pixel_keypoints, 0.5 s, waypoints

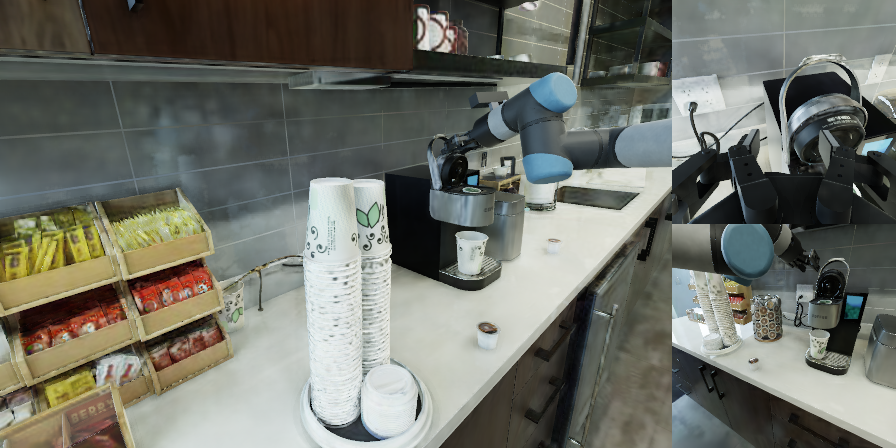R 316 -195 884, -31 17 93, 93 -17 34, 55. Camera 516, -6 -95 -31

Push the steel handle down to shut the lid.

R648349473602381479629378478
